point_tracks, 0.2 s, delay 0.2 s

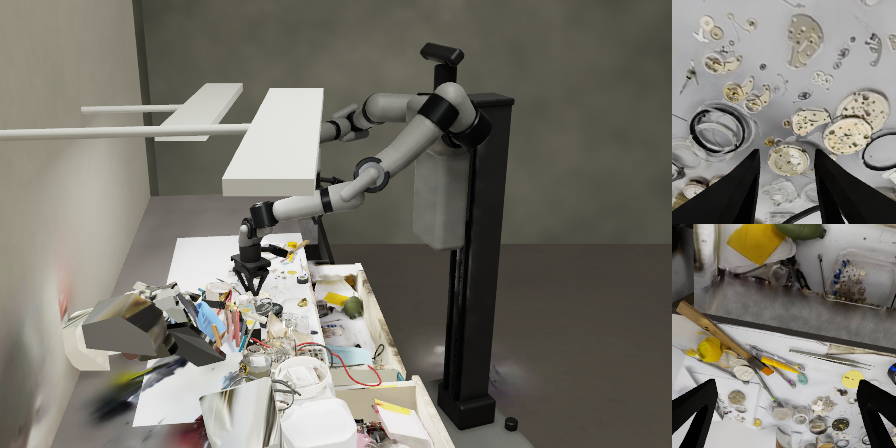R -71 -24 2097, 2 94 33, 32 31 -90, 89. L -225 176 1896, 0 94 33, 64 26 -73, 34. Camera 828, 0 -94 -34
0: (310.6, 176.7, 2.058)
1: (306.6, 210.6, 2.146)
2: (317.4, 221.6, 2.049)
10: (250.0, 248.1, 1.856)
11: (257.4, 293.4, 1.876)
12: (246.3, 286.8, 1.915)

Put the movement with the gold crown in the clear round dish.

10: (250.1, 248.0, 1.857)
11: (254.1, 291.0, 1.890)
12: (250.0, 288.5, 1.905)
